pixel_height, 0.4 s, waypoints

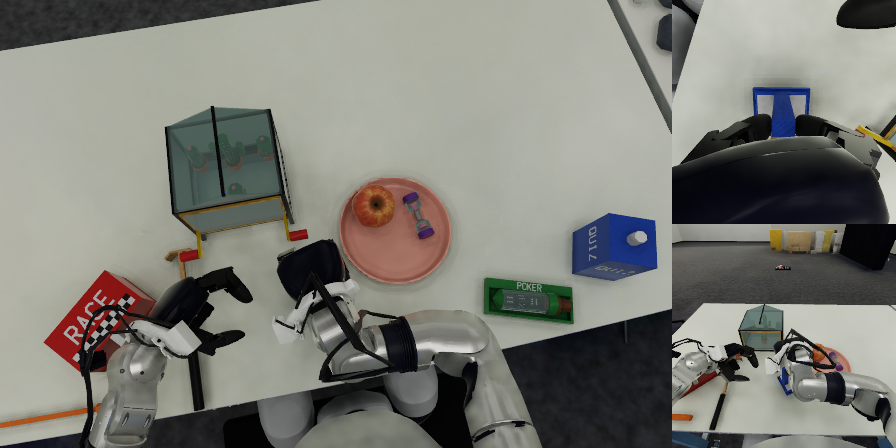R -43 646 106, -4 100 -5, -63 1 78, 19, tips -19 72 129, -19 96 123, -47 35 52. L -140 629 61, 81 58 -12, 15 -1 99, 39, tips 21 60 133, 18 102 131, 49 36 55. Camera 755, 0 95 30, 100 0 0

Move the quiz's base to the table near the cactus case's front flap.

R304289102502499502481t500500500 L241315126500500500506t500500500i500500500m500500500
